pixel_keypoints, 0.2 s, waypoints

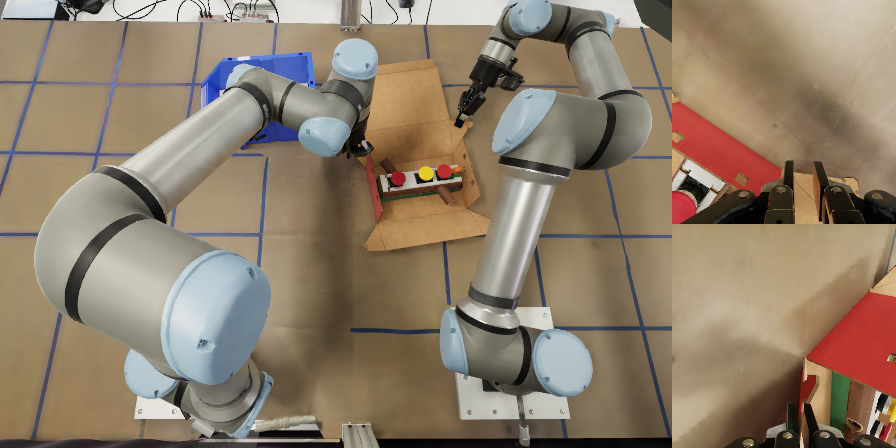R 345 -284 1052, -40 85 35, -1 38 -92, 6. L 28 -178 915, -1 32 95, -70 -68 22, 16. Camera 959, 1 -31 -95

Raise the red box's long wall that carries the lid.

R652289465625351475626353483 L514350500505384501518400499
